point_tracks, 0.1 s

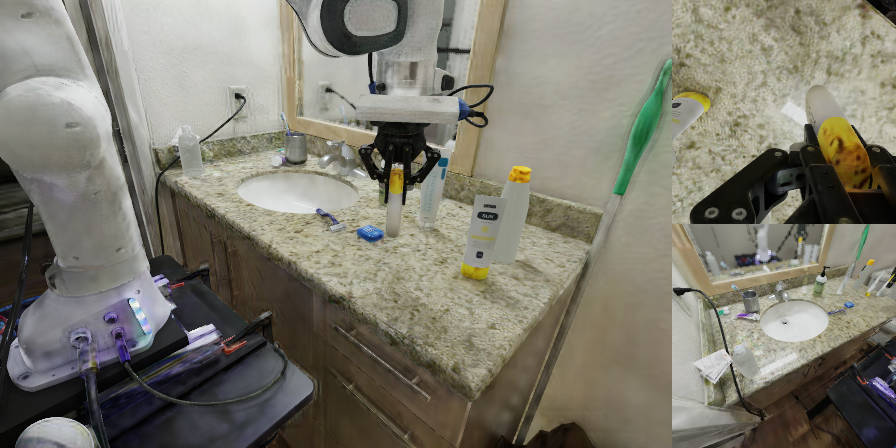R 104 -48 613, 0 90 45, -97 -10 21, 24. Camera 379, 2 -90 -44
0: (400.9, 126.9, 0.559)
1: (408.2, 197.5, 0.608)
2: (382.8, 195.4, 0.617)

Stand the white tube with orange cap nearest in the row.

0: (452.6, 144.9, 0.516)
1: (447.6, 219.1, 0.566)
2: (434.6, 218.0, 0.570)
